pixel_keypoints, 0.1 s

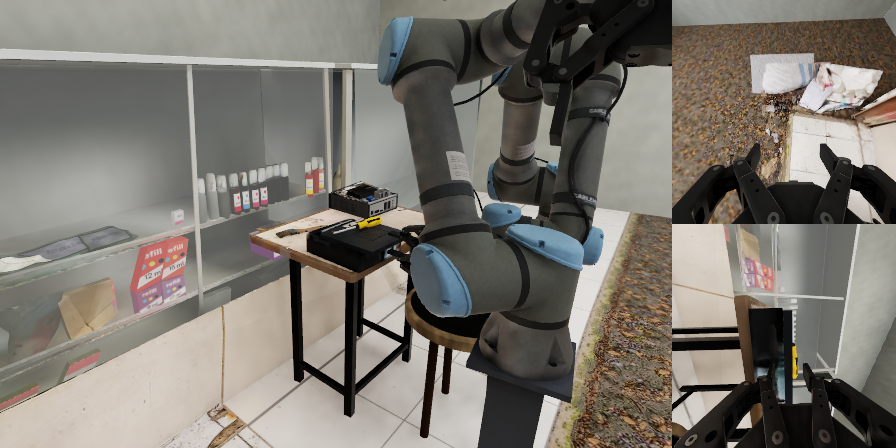R 148 49 1056, -71 -24 66, 0 -94 -34, 47. L 189 -48 256, -26 96 -10, -84 -17 51, 87. Camera 469, 0 -94 -34

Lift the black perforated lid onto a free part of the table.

R593546506554543504555511507 L832137499705378499887398499
